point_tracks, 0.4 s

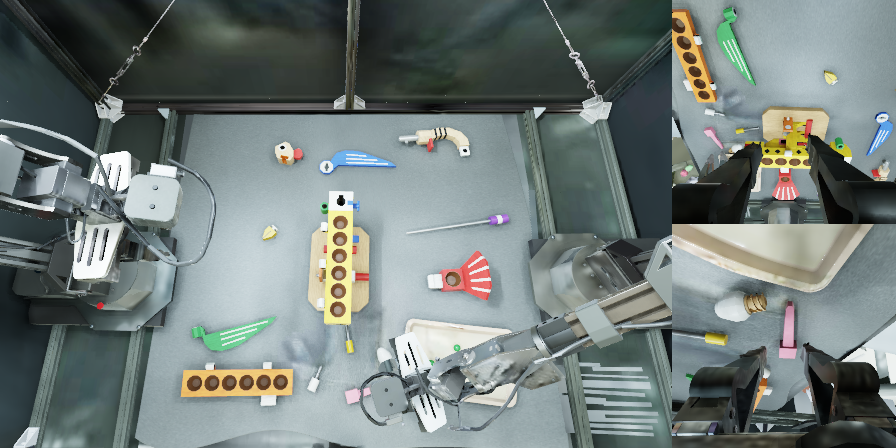R 89 296 719, -53 41 75, 29 91 -29, 30. L -239 21 536, 31 32 90, 1 -94 33, 32. Camera 828, 0 -32 -95
0: (431.0, 377.8, 0.629)
1: (380.3, 371.5, 0.726)
2: (389.2, 399.5, 0.712)
10: (83.3, 208.3, 0.429)
11: (164.0, 221.4, 0.545)
12: (158.2, 257.6, 0.528)

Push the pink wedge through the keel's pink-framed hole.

0: (431.6, 379.0, 0.637)
1: (382.4, 372.8, 0.734)
2: (391.2, 399.5, 0.721)
10: (83.2, 208.3, 0.429)
11: (163.9, 221.2, 0.545)
12: (158.1, 257.8, 0.528)
